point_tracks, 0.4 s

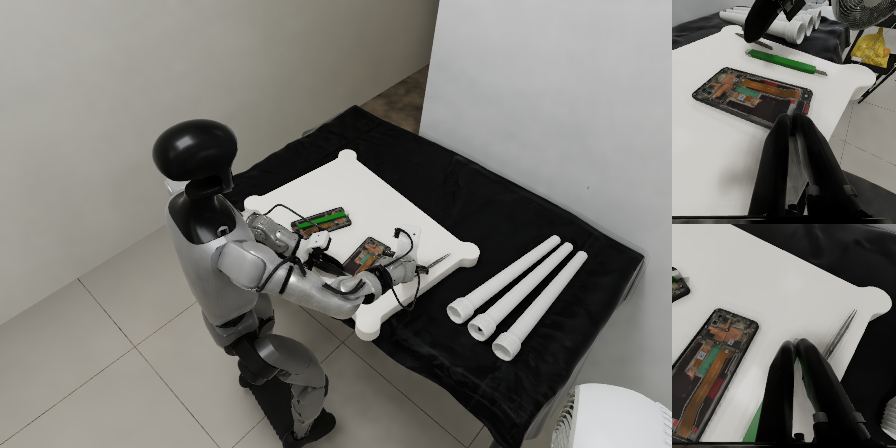R 182 85 1202, 22 -8 97, 96 17 -20, 0. L 9 116 1201, 86 47 19, -24 72 -65, 0. Camera 1015, 0 -68 -73
0: (403.9, 265.3, 1.086)
1: (403.8, 256.7, 1.204)
2: (411.7, 258.1, 1.200)
10: (297.7, 248.3, 1.178)
11: (338.6, 273.0, 1.194)
12: (340.5, 266.8, 1.207)

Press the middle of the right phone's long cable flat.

0: (401.0, 265.9, 1.080)
1: (393.5, 258.5, 1.200)
2: (401.5, 258.6, 1.199)
10: (297.5, 248.4, 1.180)
11: (337.7, 273.9, 1.197)
12: (339.7, 267.8, 1.210)
